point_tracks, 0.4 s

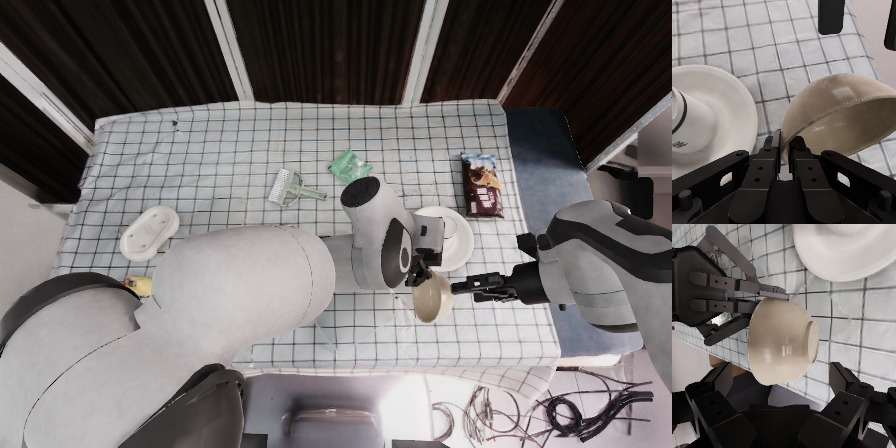R 265 141 740, -69 27 67, 73 30 62, 85. L 200 106 814, 49 48 72, -21 87 -44, 6. Camera 885, -1 -40 -92
0: (527.5, 283.8, 0.659)
1: (452.6, 288.5, 0.707)
2: (478.6, 297.8, 0.772)
10: (406.2, 247.9, 0.727)
11: (424.6, 276.8, 0.808)
12: (425.8, 265.8, 0.820)

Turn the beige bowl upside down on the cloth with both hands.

0: (525.8, 284.5, 0.660)
1: (451.2, 289.1, 0.709)
2: (477.2, 298.4, 0.773)
10: (406.1, 248.0, 0.726)
11: (424.6, 276.0, 0.808)
12: (425.6, 267.6, 0.817)
